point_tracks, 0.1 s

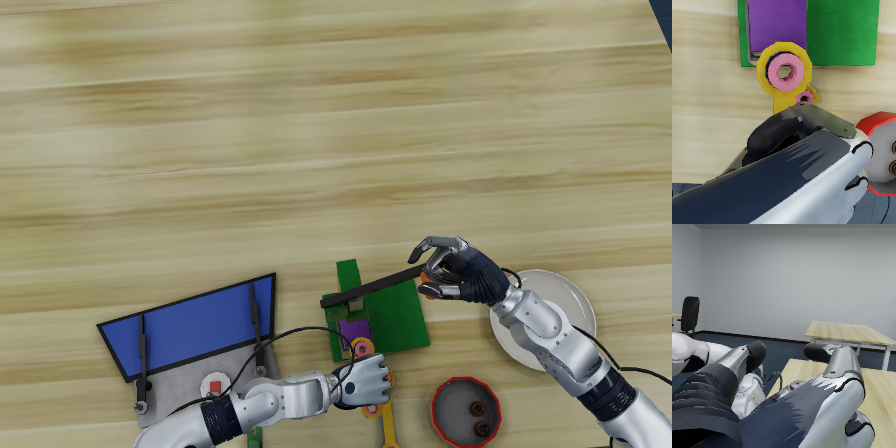R 99 59 654, -93 16 -32, -28 -89 36, 26, tips 12 75 136, 13 114 134, -1 78 86, -15 79 84, -29 84 78. L 52 260 884, 7 26 96, 98 -18 -2, 15, tips -4 84 130, -7 113 131, 4 82 83, 18 84 81, 32 88 73. Camera 1030, -2 -43 -90
0: (504.7, 255.3, 0.692)
1: (426.4, 292.2, 0.646)
2: (413.4, 256.0, 0.662)
3: (0.012, 0.075, 0.136)
4: (0.013, 0.114, 0.134)
5: (-0.001, 0.078, 0.086)
6: (-0.015, 0.079, 0.084)
7: (-0.029, 0.084, 0.078)
10: (367.3, 388.5, 0.768)
11: (379.3, 384.6, 0.883)
12: (357.4, 388.5, 0.884)
13: (-0.004, 0.084, 0.130)
14: (-0.007, 0.113, 0.131)
15: (0.004, 0.082, 0.083)
16: (0.018, 0.084, 0.081)
17: (0.032, 0.088, 0.073)

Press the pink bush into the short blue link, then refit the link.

0: (504.7, 255.4, 0.692)
1: (426.9, 293.6, 0.645)
2: (412.9, 254.8, 0.663)
3: (0.012, 0.075, 0.135)
10: (364.5, 373.7, 0.778)
11: (371.6, 372.7, 0.893)
12: (359.4, 375.0, 0.893)
